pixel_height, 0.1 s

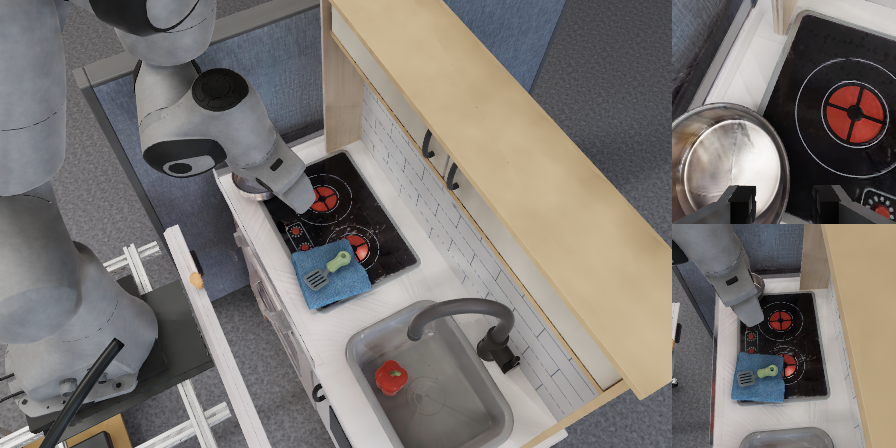R -110 847 571, 14 98 14, 74 -1 -67, 32. Camera 893, 0 86 50, 100 0 0

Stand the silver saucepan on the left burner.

R278187027502500500499
